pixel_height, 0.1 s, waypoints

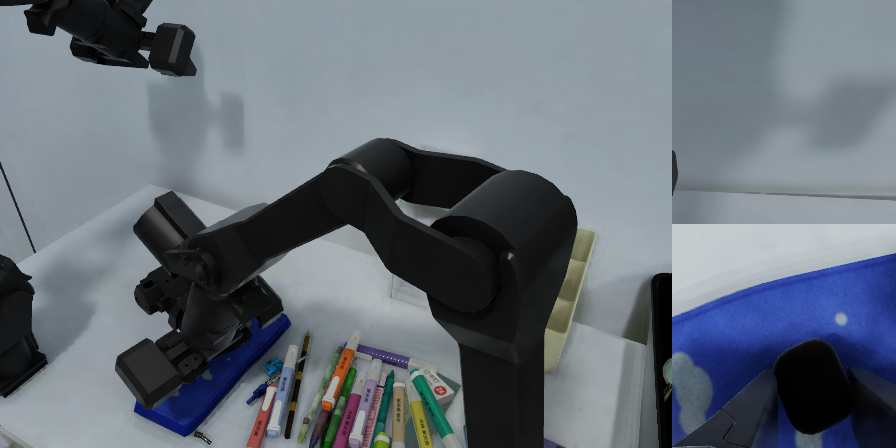R -166 494 441, -33 90 29, 66 0 75, 20. L -249 247 777, 36 63 69, 89 -2 -45, 86. Camera 536, 0 56 83, 100 0 0

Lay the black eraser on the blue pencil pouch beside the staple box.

R198363038501499500517 L166066290500500500500
